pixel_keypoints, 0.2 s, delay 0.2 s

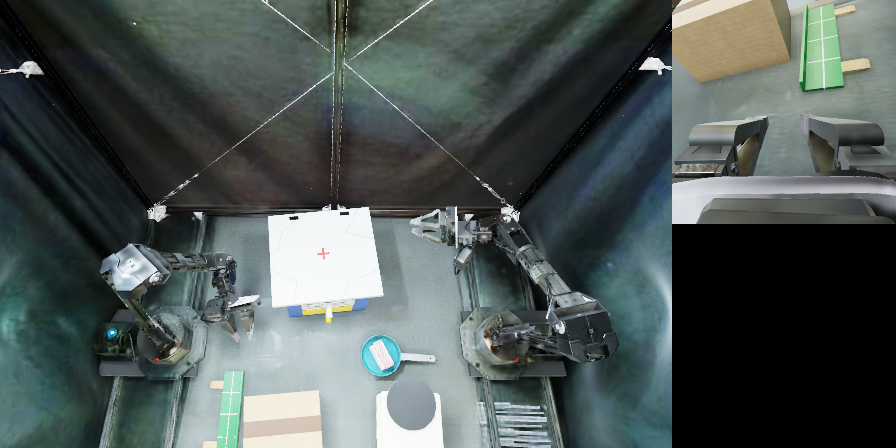R 209 8 1082, -96 3 27, 25 50 83, 39. L -258 316 1151, 24 97 9, -95 22 21, 28. Camera 1238, 2 -45 -90

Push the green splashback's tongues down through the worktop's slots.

R637502465586489481591509485 L405625507401689494414688501
